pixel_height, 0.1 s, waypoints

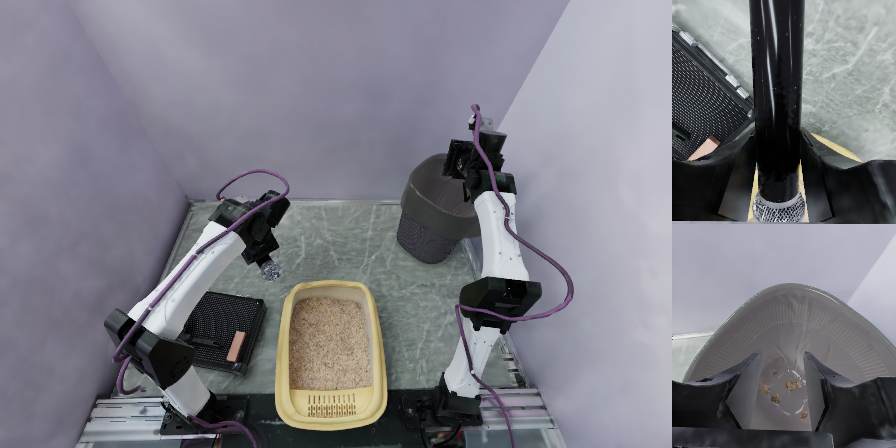R 371 504 645, 10 34 93, 99 0 -11, 43. L -193 614 390, -32 83 46, 80 -2 60, 38. Camera 858, 2 78 63, 100 -3 0

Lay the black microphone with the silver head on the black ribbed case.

R454165354500499501499 L242260231505477502462
